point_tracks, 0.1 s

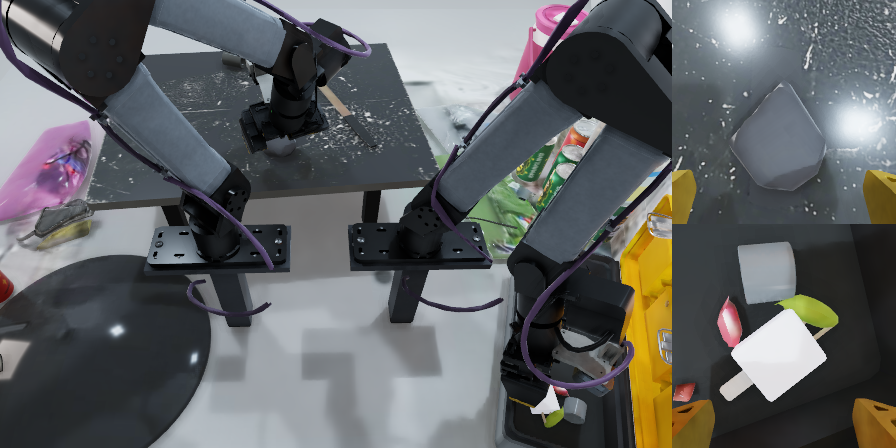R 296 231 680, 18 84 52, -56 52 -64, 66. L -94 -154 789, -20 19 96, 90 -35 26, 80. Camera 770, 2 -64 -77
0: (538.5, 319.9, 0.618)
1: (541.9, 358.0, 0.708)
2: (525.7, 400.3, 0.653)
10: (289.3, 104.7, 0.674)
11: (308.3, 126.8, 0.802)
12: (254.7, 144.1, 0.776)

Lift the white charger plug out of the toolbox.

0: (544.9, 325.7, 0.616)
1: (549.7, 361.9, 0.705)
2: (534.5, 405.6, 0.651)
10: (287.0, 106.2, 0.675)
11: (303.5, 128.4, 0.804)
12: (250.2, 143.8, 0.775)
